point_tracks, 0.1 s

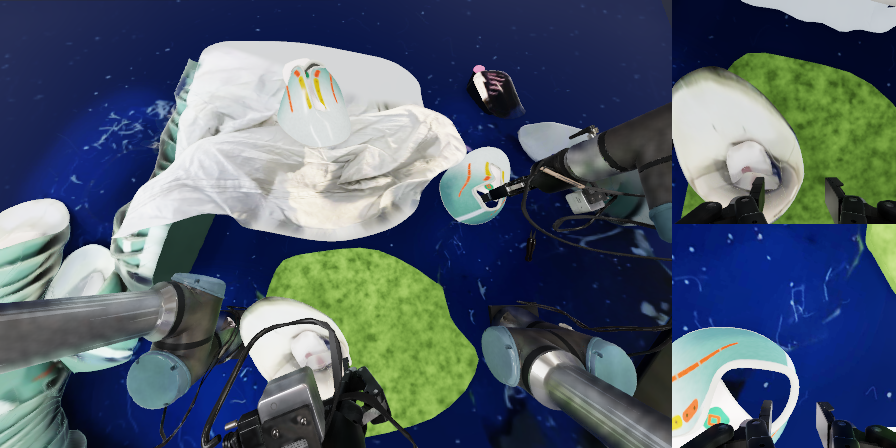R 431 -78 516, -15 20 97, -94 27 -20, 40. L -10 231 288, 0 16 99, 94 -34 6, 54. Camera 663, 1 -16 -99
0: (546.8, 176.4, 0.400)
1: (501.3, 193.1, 0.522)
2: (484.3, 198.3, 0.510)
10: (325.4, 459.6, 0.169)
11: (351.9, 365.9, 0.290)
12: (306.6, 384.3, 0.285)

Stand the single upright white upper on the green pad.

0: (539.4, 179.8, 0.412)
1: (498.3, 195.1, 0.535)
2: (478.4, 201.6, 0.521)
10: (325.5, 459.6, 0.169)
11: (352.1, 365.9, 0.290)
12: (306.4, 384.4, 0.285)
